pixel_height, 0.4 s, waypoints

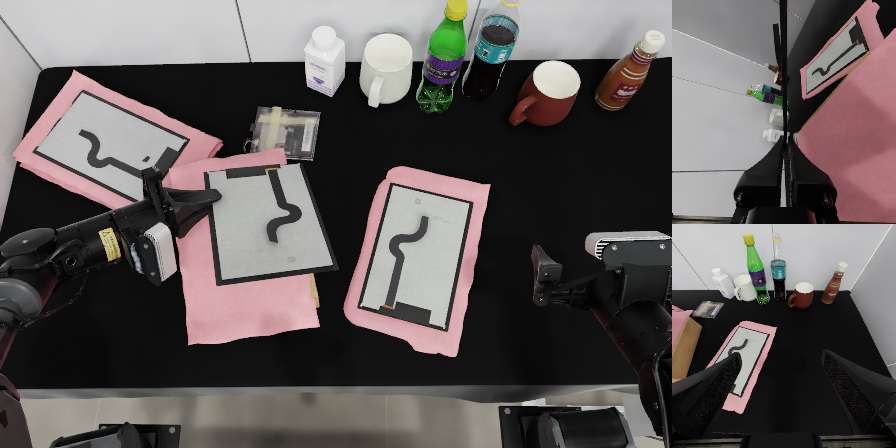R 289 631 224, -5 60 80, 100 1 6, 100. L -177 675 317, 80 32 50, -7 89 -45, 3. Camera 857, -1 92 39, 100 1 0

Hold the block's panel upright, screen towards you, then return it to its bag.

R583253227500500500501 L188200150540510536497
